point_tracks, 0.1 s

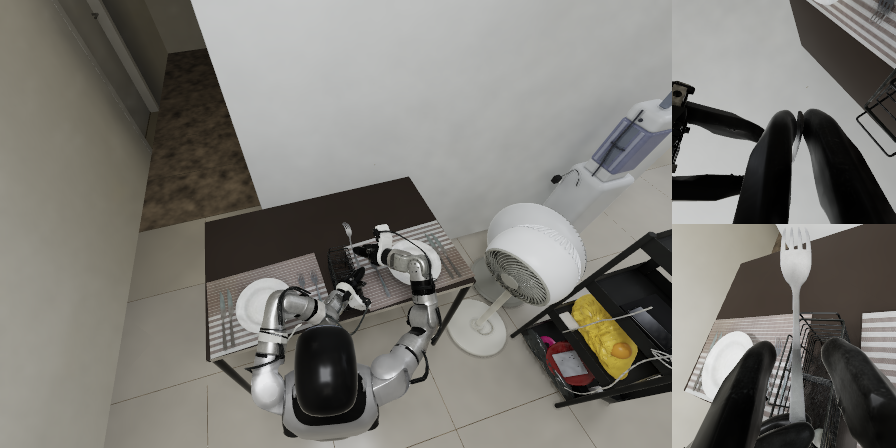R 79 79 949, -65 -15 74, 76 -9 65, 28. L 80 152 961, 51 -50 70, -56 41 71, 2. Camera 1061, -3 -62 -79
0: (390.1, 257.4, 0.860)
1: (355.2, 249.9, 0.934)
2: (365.7, 247.7, 0.965)
10: (342.3, 295.5, 0.878)
11: (358.6, 271.7, 0.969)
12: (362.9, 269.7, 0.953)

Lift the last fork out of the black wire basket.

0: (390.1, 257.3, 0.860)
1: (355.1, 249.8, 0.933)
2: (365.8, 247.6, 0.965)
10: (342.2, 294.1, 0.878)
11: (358.4, 269.7, 0.968)
12: (362.2, 267.9, 0.954)
